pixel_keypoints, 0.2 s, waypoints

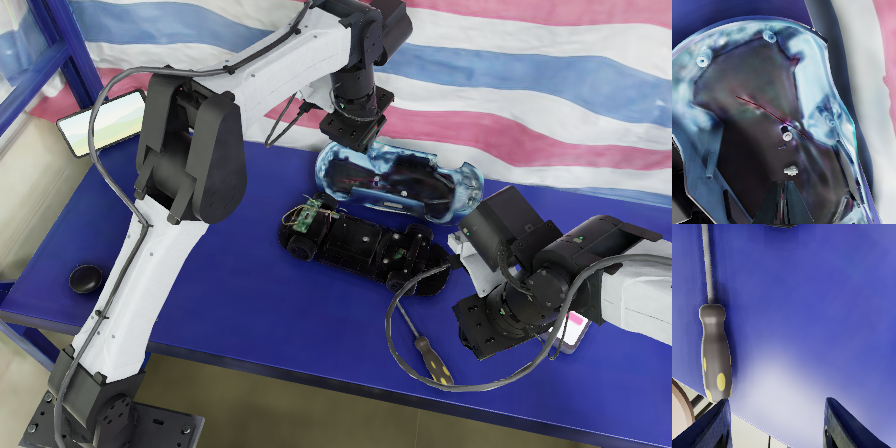R 182 133 659, -10 41 90, 92 -31 25, 46. L 41 -122 822, 13 45 88, 58 -76 31, 3. Camera 698, 1 -59 -81

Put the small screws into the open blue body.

R651646511594700507642668508 L524333546532398539526411541
